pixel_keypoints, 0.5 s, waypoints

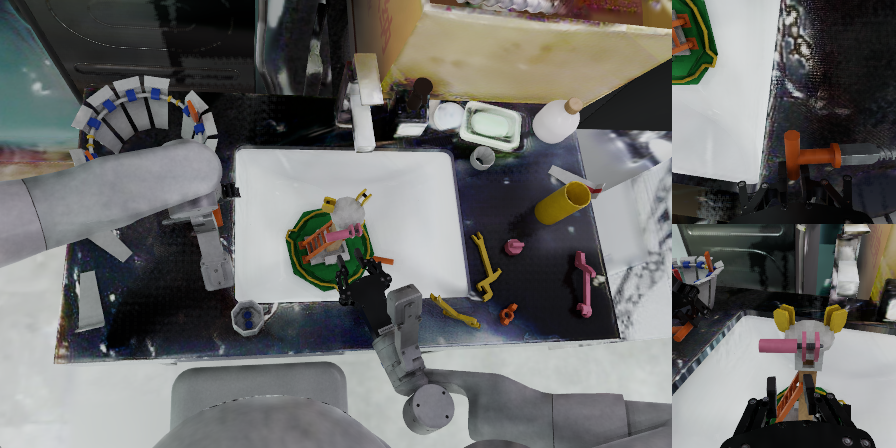R 25 62 834, -42 -81 41, 91 -34 25, 25. L -210 -42 870, -11 5 99, -97 23 -11, 11. Camera 881, 15 -30 -94

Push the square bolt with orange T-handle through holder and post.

R570651477502591438517561436 L364420450384466453394454452
